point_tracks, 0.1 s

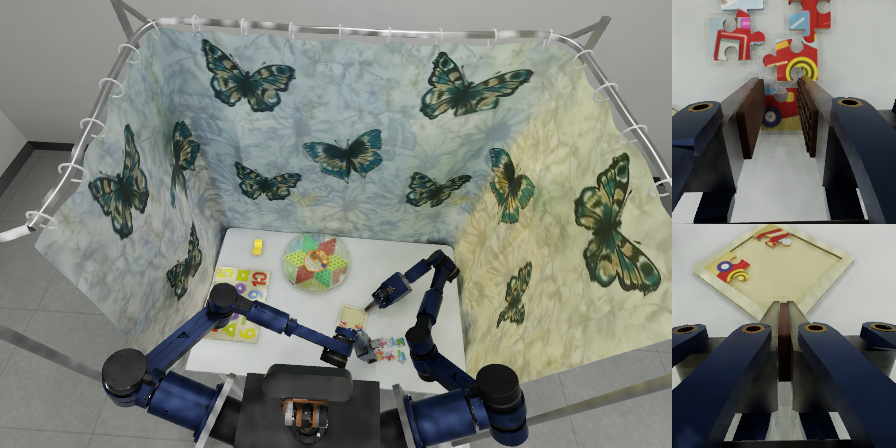R 127 324 1440, -70 63 33, -44 -75 50, 0. L 132 462 1343, 32 46 83, 26 80 -54, 21. Camera 1390, 2 -57 -82
0: (392.5, 290.4, 1.401)
1: (370.4, 310.5, 1.435)
2: (367.9, 306.1, 1.445)
10: (364.1, 346.5, 1.243)
11: (374.5, 358.4, 1.331)
12: (370.9, 347.0, 1.354)

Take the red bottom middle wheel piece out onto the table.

0: (392.4, 290.8, 1.401)
1: (370.5, 311.2, 1.435)
2: (368.0, 306.7, 1.445)
10: (363.9, 347.0, 1.247)
11: (374.3, 358.5, 1.336)
12: (370.9, 347.5, 1.357)
